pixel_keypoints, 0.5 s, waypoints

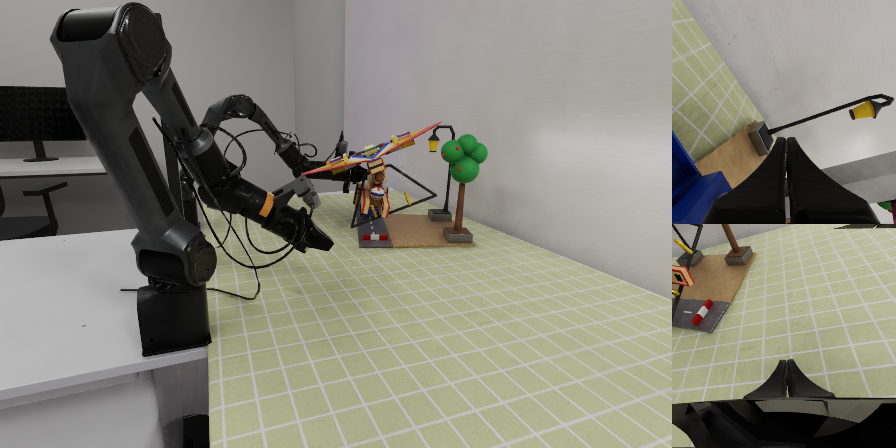R -20 36 717, 76 44 48, 27 45 -85, 0. L 111 -157 1188, 99 7 12, 13 -76 -64, 0. Camera 319, 1 -96 -28

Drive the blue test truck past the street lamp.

R438486499489523499491531499 L498427452537427450536436451
